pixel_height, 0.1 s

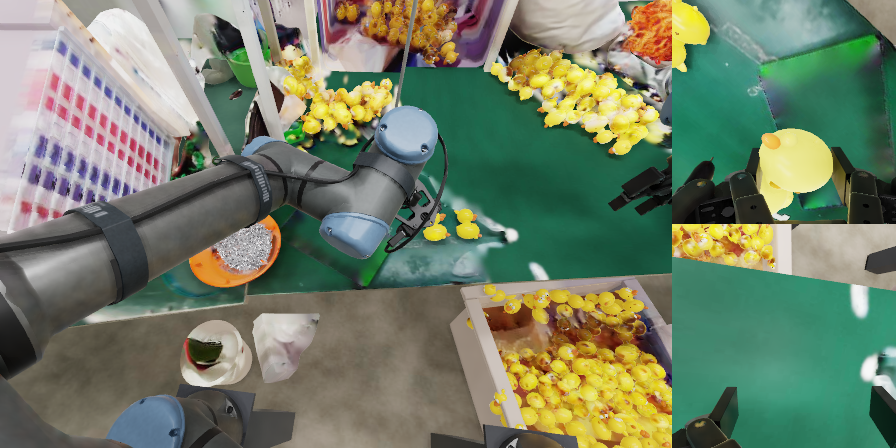R 583 638 383, -40 90 -15, -90 -42 -10, 87. L 49 599 371, -6 97 23, -76 10 -64, 50. Camera 760, -5 86 50, 100 6 0

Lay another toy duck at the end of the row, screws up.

R624210122500500500501 L394206159500502503460
